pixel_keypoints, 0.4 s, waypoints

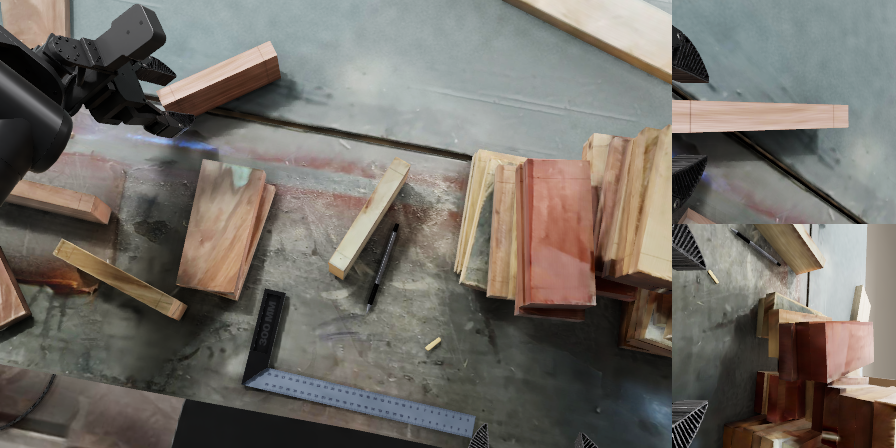R 229 238 885, 7 -66 74, 100 9 -2, 105. L -228 -177 1069, 45 -2 89, 43 88 -20, 63. Camera 1064, 0 -22 -98

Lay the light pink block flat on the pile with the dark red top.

R705900501639793501744807501 L282295500346327505337300496
